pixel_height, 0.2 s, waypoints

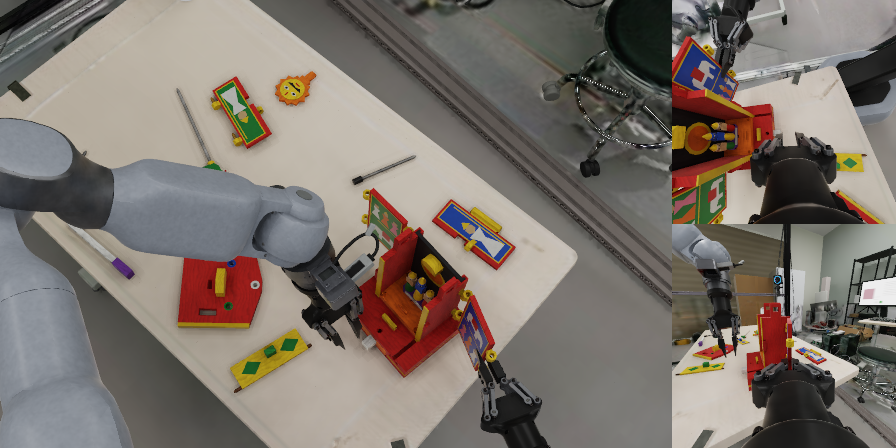R 219 1226 352, -31 21 93, 95 0 32, 8. L 21 1255 382, 26 93 -24, -80 7 -59, 26. Camera 1335, 0 91 42, 100 0 0

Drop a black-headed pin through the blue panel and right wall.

R482353109500500500492 L328318065513527500501
